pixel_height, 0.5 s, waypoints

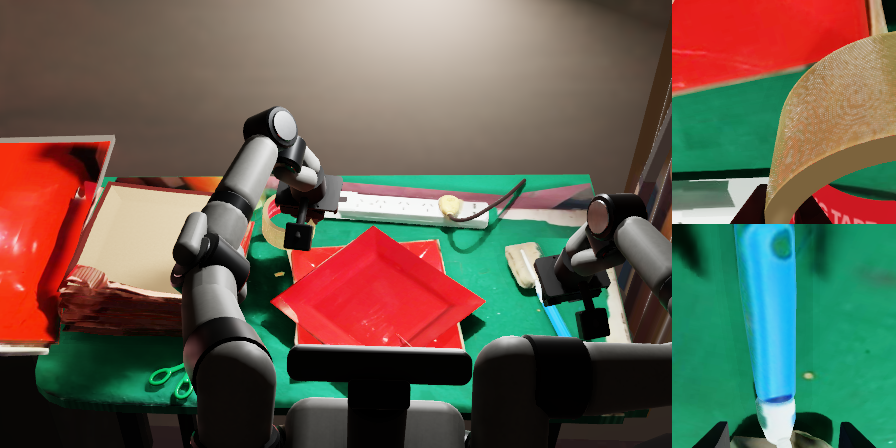R 351 1167 1035, -5 96 27, -97 1 -22, 37. L -39 1150 1201, 5 96 28, -98 0 18, 9. Camera 1227, 0 70 72, 100 0 0

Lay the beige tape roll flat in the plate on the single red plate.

R558298061500500500502 L373249093500531501491
